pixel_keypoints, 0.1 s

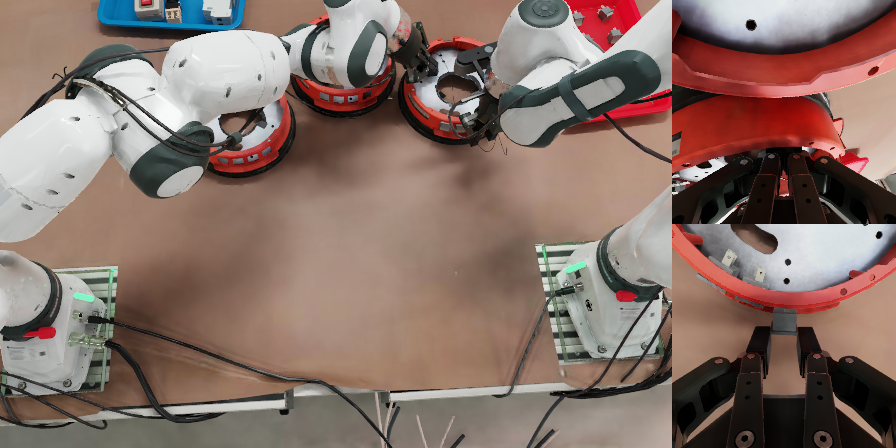R 295 -178 1147, -1 34 94, 94 -31 12, 24. L 205 -336 1222, 54 13 83, 7 -99 11, 0. Camera 1085, 0 -34 -94

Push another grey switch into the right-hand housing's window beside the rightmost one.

R660316503639367504649362502 L564249516587279516586288516
